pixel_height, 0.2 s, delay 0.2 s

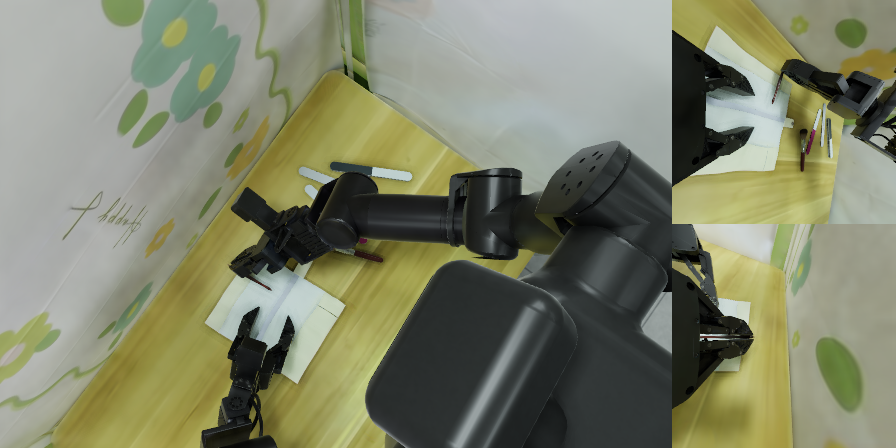R -193 1269 31, -62 74 -25, 34 55 76, 6. L -123 1298 -75, 20 71 67, 96 0 -29, 60. Camera 1316, 1 100 9, 100 -1 0

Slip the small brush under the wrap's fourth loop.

R237268028498503501494 L272318016499500500499
